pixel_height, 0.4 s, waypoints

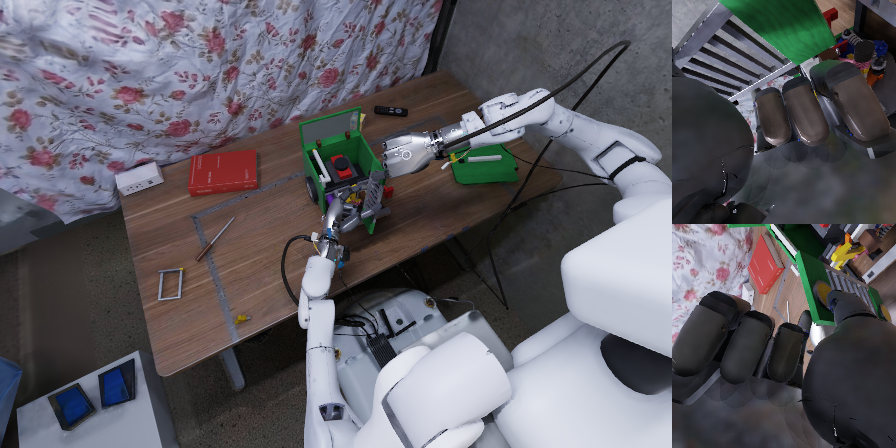R 119 653 540, -31 76 57, 95 23 20, 21, tips -61 -146 231, -60 -176 229, -25 -142 141, -5 -144 132, 11 -151 128. L 98 753 521, 95 -1 31, -28 36 89, 77, tips -81 121 217, -86 216 220, -35 149 126, -22 154 116, -3 163 109. Camera 963, 0 86 51, 100 0 0

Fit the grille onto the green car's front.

R381173296499500500503t501499500i500500500l500500500 L372201210500500500458i500500500
